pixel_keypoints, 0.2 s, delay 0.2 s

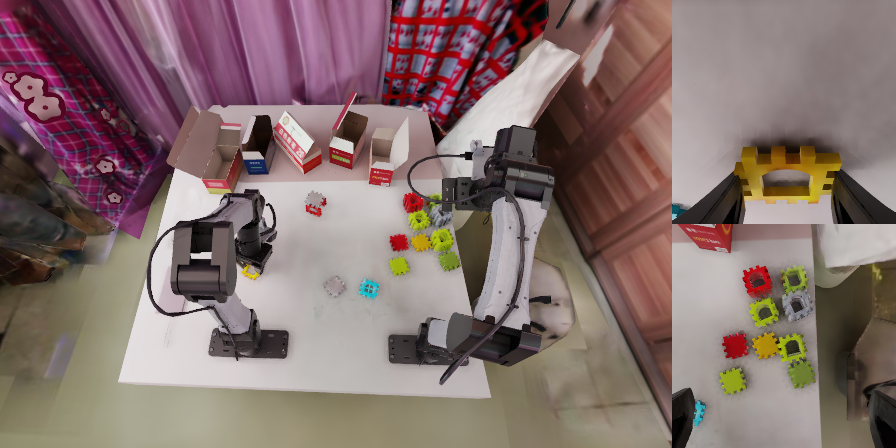R 288 -56 766, 1 3 100, 100 2 -1, 98. L -236 122 984, -11 68 72, 93 32 -17, 50. Camera 944, 0 -47 -88

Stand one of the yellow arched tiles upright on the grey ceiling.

R654453500 L411516455429555475409543474
